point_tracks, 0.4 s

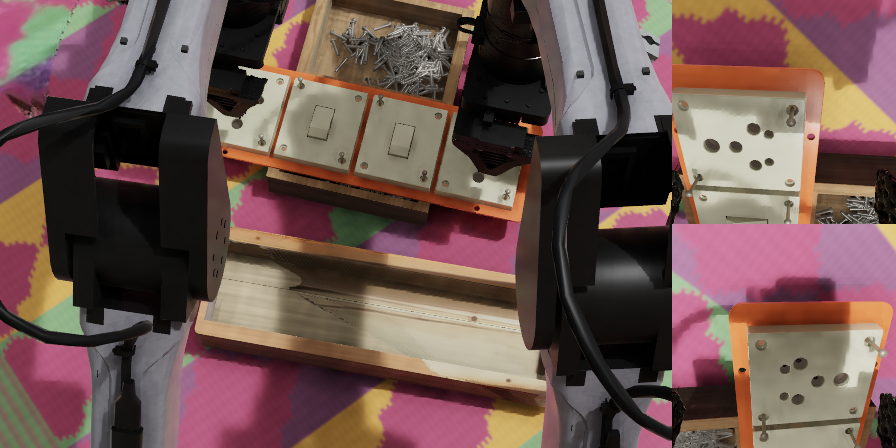R 134 -87 924, 0 45 89, -23 87 -44, 92. L -74 -137 941, 0 40 91, 24 -89 39, 93. Camera 922, -1 -34 -94
0: (522.6, 27.4, 0.817)
1: (511.6, 61.7, 0.949)
2: (488.4, 175.4, 0.899)
10: (235.1, -28.3, 0.831)
11: (264.3, 4.3, 0.963)
12: (227.8, 117.5, 0.919)

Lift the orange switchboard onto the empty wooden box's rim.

0: (518.9, 48.6, 0.835)
1: (508.8, 89.3, 0.966)
2: (487.8, 199.1, 0.909)
10: (236.5, -5.6, 0.853)
11: (263.7, 36.3, 0.985)
12: (226.6, 143.2, 0.931)
